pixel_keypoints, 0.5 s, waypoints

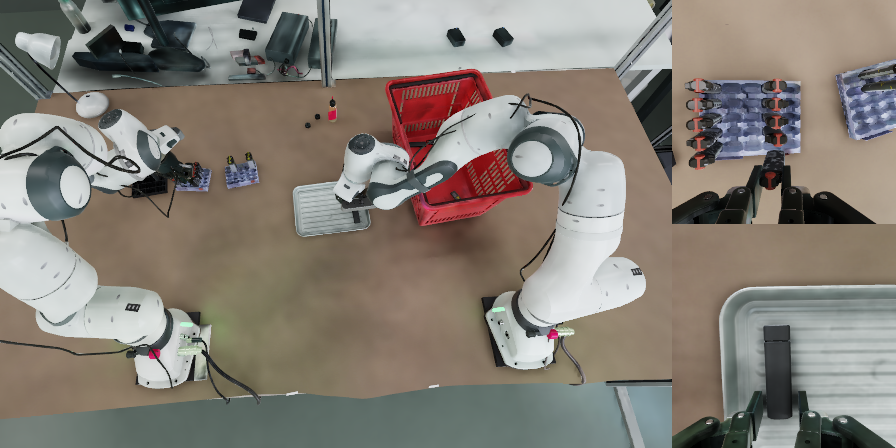R 62 -69 1286, -3 41 91, -99 13 -9, 34. L -507 -152 1256, 19 33 92, 98 -6 -19, 20. Camera 1166, -1 -41 -91

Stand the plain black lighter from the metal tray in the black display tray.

R520445500527469500509472499 L332409514356435514350436511
